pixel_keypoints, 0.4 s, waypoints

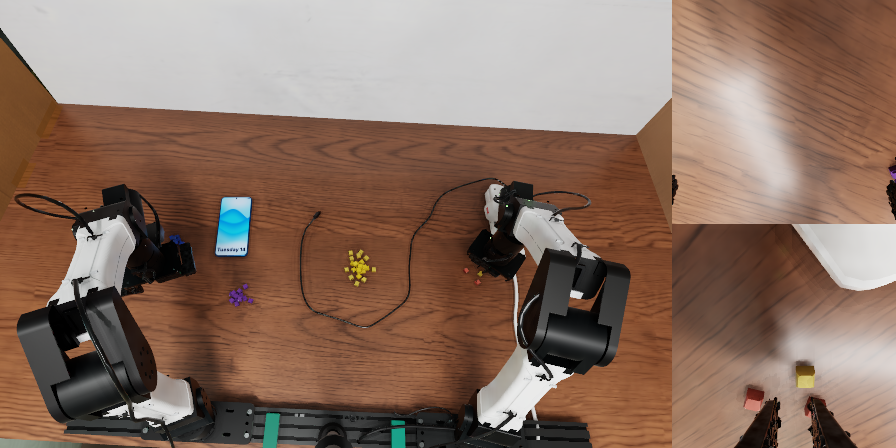R 326 99 917, -2 46 89, 77 57 -28, 12. L -344 115 830, -1 47 88, 94 -30 17, 95. Camera 884, 2 -46 -89

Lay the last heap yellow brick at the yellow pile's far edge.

R667535496639559499655575496 L308549500360570501301599500
